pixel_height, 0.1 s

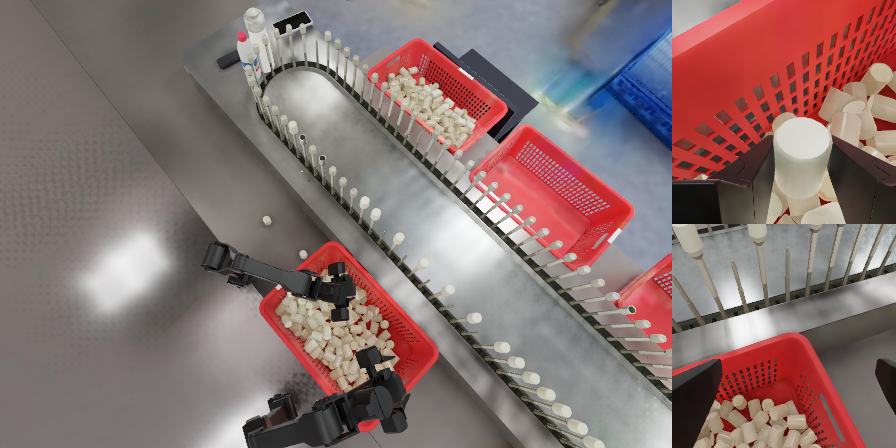R 158 932 -91, 73 63 29, 36 1 -93, 86. L 60 1200 148, 67 74 5, 7 1 -100, 23. Camera 1342, 1 95 31, 100 -1 0

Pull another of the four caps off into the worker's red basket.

R398377410 L353301103499505503477
